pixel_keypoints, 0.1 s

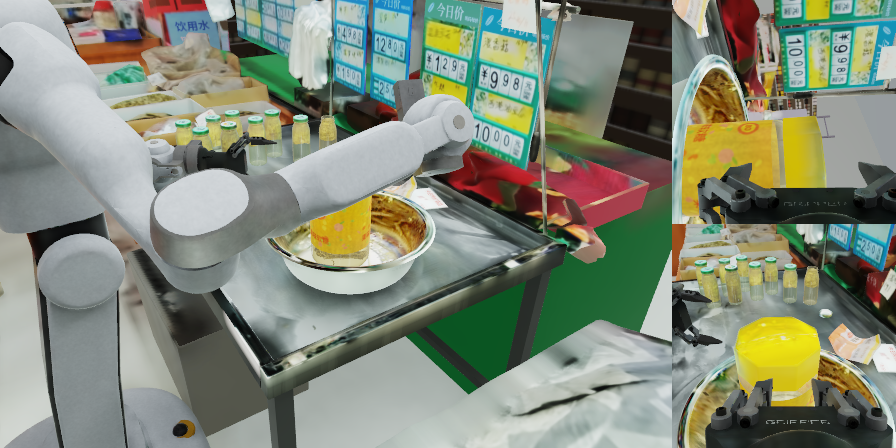R 69 -125 986, -23 2 97, 97 -13 23, 37. L -136 -144 1206, 100 2 -5, -1 -84 -54, 102. Camera 702, 0 -87 -49

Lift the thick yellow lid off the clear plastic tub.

R556390500522407501548402499 L398413480446379477449451475
